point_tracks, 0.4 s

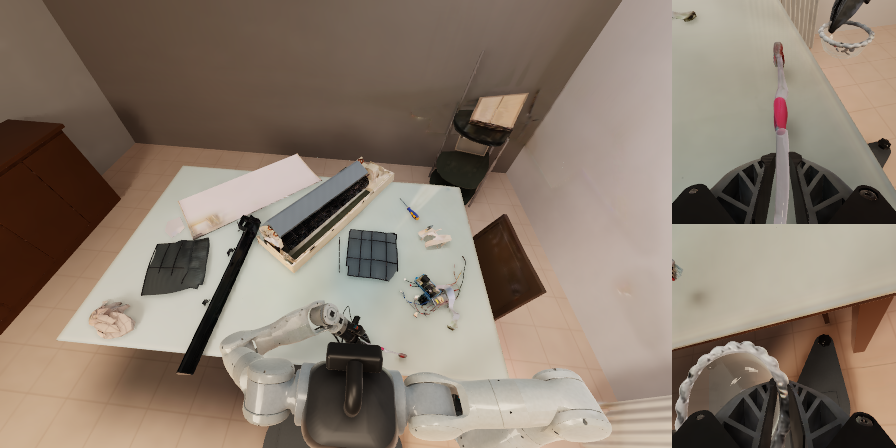R 355 654 979, -21 7 98, 91 37 17, 6. L 128 492 1064, 70 61 36, -33 73 -60, 9. Camera 1176, 2 -64 -77
0: (450.2, 418.2, 0.862)
1: (427.0, 396.2, 0.977)
2: (432.8, 397.9, 0.981)
10: (347.0, 330.0, 1.021)
11: (366.2, 347.2, 1.056)
12: (368.0, 340.1, 1.073)

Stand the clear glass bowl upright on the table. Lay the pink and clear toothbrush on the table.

0: (454.5, 395.8, 0.862)
1: (430.3, 378.0, 0.975)
2: (434.9, 378.8, 0.979)
10: (333.0, 329.0, 1.041)
11: (354.6, 343.7, 1.074)
12: (355.7, 338.8, 1.086)
